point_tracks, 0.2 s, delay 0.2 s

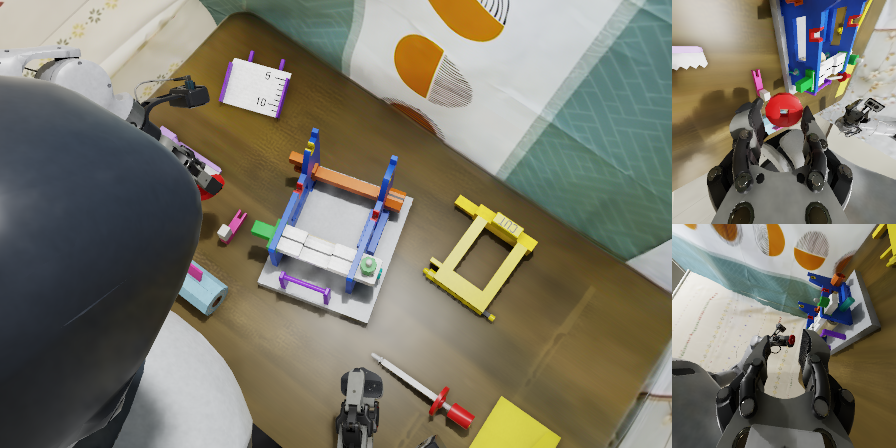R 33 207 907, 6 -98 16, 22 17 96, 40. L -206 -63 1038, 59 47 65, 66 17 -73, 47. Camera 1105, 0 -33 -94
0: (354.8, 466.3, 0.887)
1: (355.7, 375.9, 0.878)
2: (363.9, 373.9, 0.936)
10: (144.8, 141.2, 0.960)
11: (215.9, 186.6, 1.013)
12: (193.7, 181.0, 1.062)

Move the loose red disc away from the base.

0: (351.3, 484.0, 0.887)
1: (376.2, 393.8, 0.898)
2: (378.5, 399.1, 0.953)
10: (138.7, 154.0, 0.981)
11: (192.9, 192.5, 1.070)
12: (184.9, 186.4, 1.084)
